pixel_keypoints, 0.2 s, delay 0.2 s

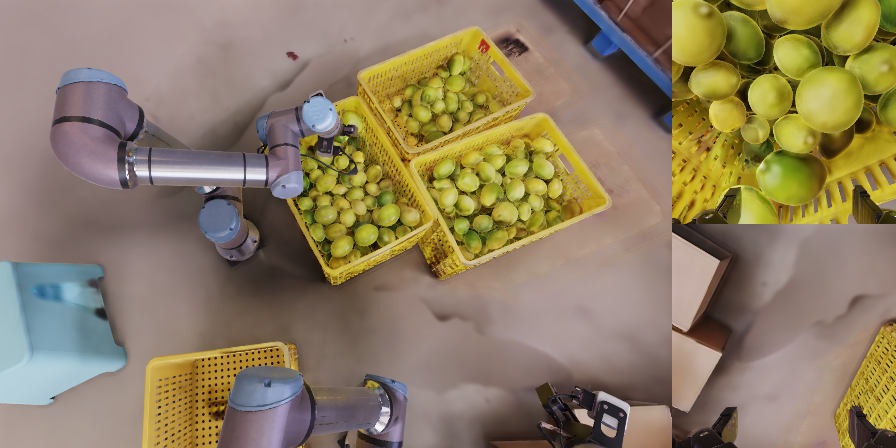R 438 355 649, 39 1 92, -57 -78 24, 88. L -5 -293 1082, 12 -13 98, -99 -13 10, 88. Camera 1158, 0 -32 -95

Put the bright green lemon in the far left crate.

L494359523485365520514369521
